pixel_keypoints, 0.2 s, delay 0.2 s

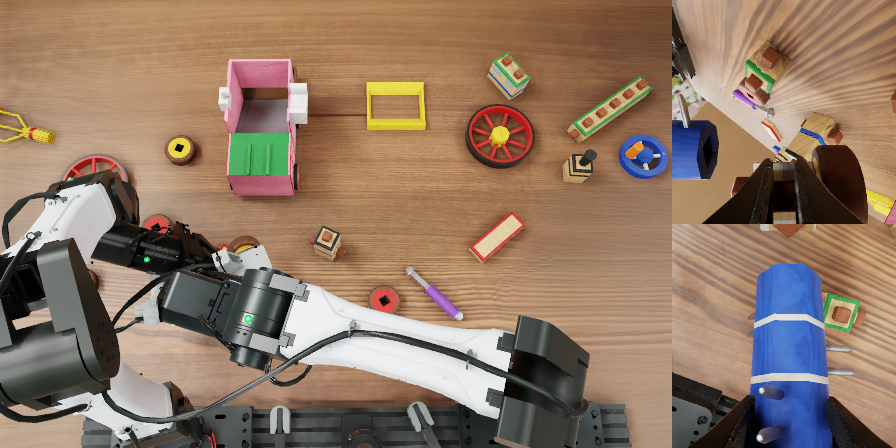R -84 131 750, -7 17 98, 91 -38 13, 34. L -156 72 831, 80 29 52, -34 -49 80, 13. Camera 905, -1 -32 -95

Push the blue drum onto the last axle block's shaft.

R428636493427643496442633491 L315540500393567494395578506
